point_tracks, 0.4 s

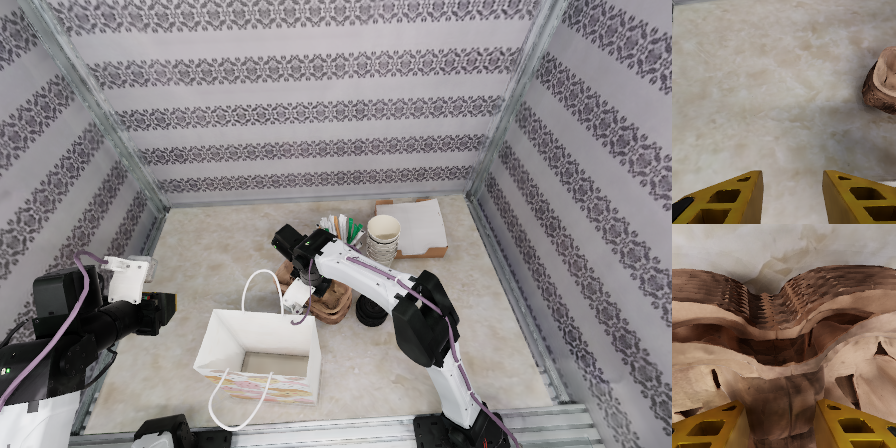R -63 159 828, -6 42 90, -85 -49 17, 30. L -340 145 602, 7 -9 99, 100 5 -7, 30. Camera 849, -2 -63 -77
0: (312.2, 270.7, 0.720)
1: (320.4, 288.7, 0.824)
2: (304.6, 278.9, 0.833)
10: (110.9, 324.7, 0.483)
11: (172.5, 300.0, 0.600)
12: (147.6, 298.2, 0.604)

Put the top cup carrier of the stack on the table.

0: (312.0, 268.8, 0.710)
1: (320.0, 287.3, 0.814)
2: (305.2, 278.1, 0.822)
